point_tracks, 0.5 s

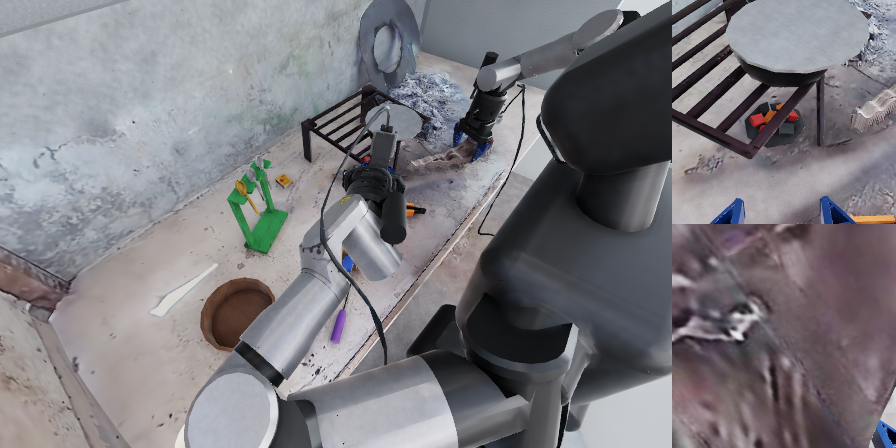R 459 -254 1066, 0 58 82, 52 70 -49, 77. L 93 -125 662, 21 -53 83, 97 19 -12, 32. Camera 750, 0 -57 -82
0: (476.6, 124.8, 0.969)
1: (454.0, 145.6, 1.090)
2: (473.9, 161.3, 1.043)
10: (371.9, 191.1, 0.563)
11: (389.2, 169.7, 0.659)
12: (366.1, 165.9, 0.665)

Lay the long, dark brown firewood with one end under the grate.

0: (479.3, 118.4, 0.950)
1: (460.1, 143.4, 1.062)
2: (471.8, 152.5, 1.034)
10: (371.8, 191.2, 0.563)
11: (389.4, 169.8, 0.659)
12: (365.8, 165.9, 0.666)
